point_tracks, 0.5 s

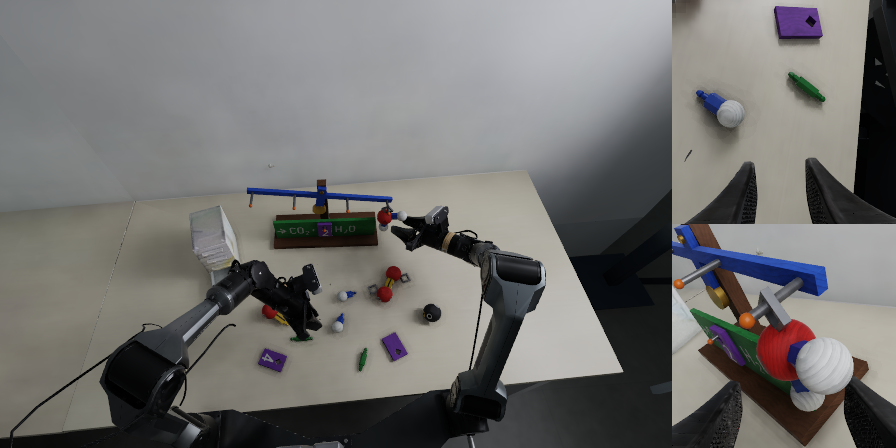R 187 3 1023, -79 -32 52, 62 -42 66, 59. L -51 230 856, 56 56 61, 28 56 -78, 28. Camera 983, -3 -56 -83
0: (440.5, 239.4, 0.960)
1: (394.1, 230.9, 0.997)
2: (407.8, 219.2, 1.049)
10: (282.0, 298.2, 0.783)
11: (317.1, 327.9, 0.837)
12: (312.3, 312.5, 0.875)

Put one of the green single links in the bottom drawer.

0: (441.9, 238.9, 0.955)
1: (395.2, 230.6, 0.992)
2: (408.9, 218.3, 1.044)
10: (308.7, 312.3, 0.792)
11: (332.6, 340.6, 0.862)
12: (321.3, 328.1, 0.893)
